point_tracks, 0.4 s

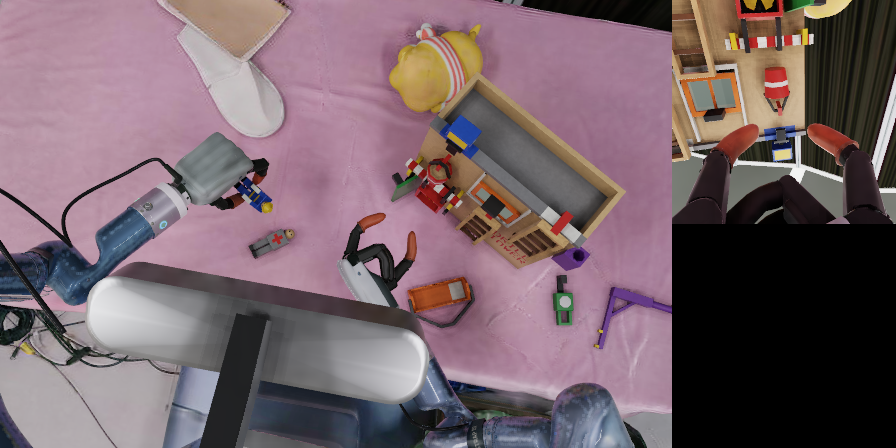R 88 5 917, 54 -83 13, -84 -54 4, 42, tips 29 98 121, 23 133 140, 4 69 73, -14 77 67, -32 79 67. L -142 -56 999, 30 23 92, 67 -74 -3, 25, tips -18 95 115, -2 118 148, 7 71 81, 25 77 72, 45 80 77. Camera 1111, 0 -18 -98
0: (352.3, 296.0, 0.901)
1: (413.3, 238.7, 0.915)
2: (377.7, 216.1, 0.918)
3: (0.029, 0.098, 0.121)
4: (0.023, 0.133, 0.140)
5: (0.004, 0.069, 0.073)
6: (-0.014, 0.077, 0.067)
7: (-0.032, 0.079, 0.067)
10: (211.9, 165.7, 0.888)
11: (257.4, 179.1, 0.998)
12: (238.9, 199.9, 1.000)
13: (-0.018, 0.095, 0.115)
14: (-0.002, 0.118, 0.148)
15: (0.007, 0.071, 0.081)
16: (0.025, 0.077, 0.072)
17: (0.045, 0.080, 0.077)

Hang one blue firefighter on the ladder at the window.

0: (361.8, 320.4, 0.916)
1: (413.9, 254.3, 0.916)
2: (370.9, 236.7, 0.921)
4: (0.023, 0.132, 0.140)
10: (229.3, 175.8, 0.875)
11: (276.5, 198.9, 0.977)
12: (267.4, 207.4, 0.979)
13: (-0.018, 0.095, 0.116)
